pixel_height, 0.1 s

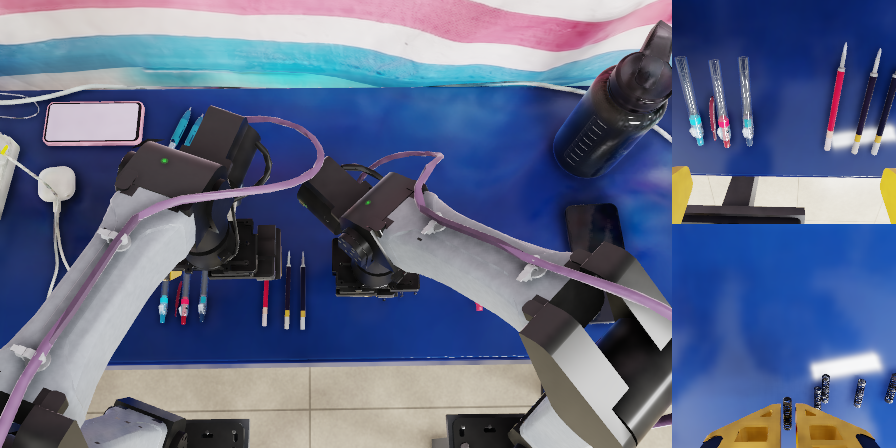R 54 818 205, 1 100 -1, 100 -1 0, 3. L -129 743 207, -1 100 -1, 100 1 2, 92. Camera 847, 1 94 33, 100 -1 0

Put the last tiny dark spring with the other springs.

R370285013501497501497 L221265104500500500501
